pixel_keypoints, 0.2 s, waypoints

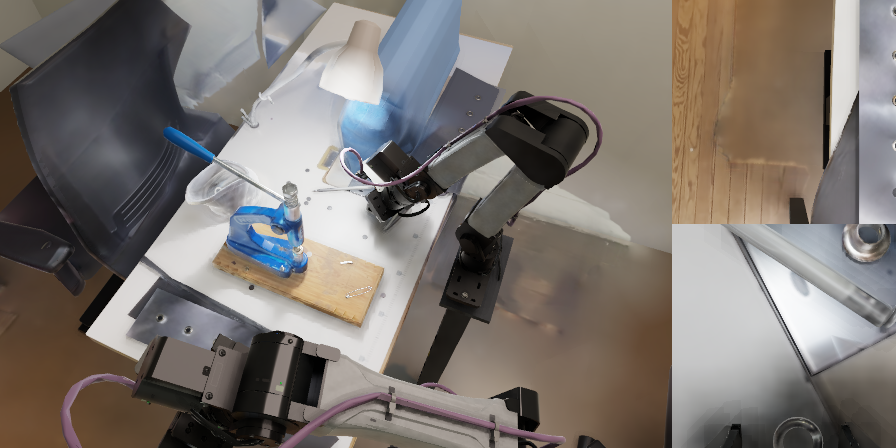R 93 -44 1187, -32 15 93, 78 -51 35, 32. L -162 222 638, -45 34 82, 37 -77 52, 90. Camera 977, 0 -55 -83

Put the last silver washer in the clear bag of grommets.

R562457502531481502550462503 L396762500
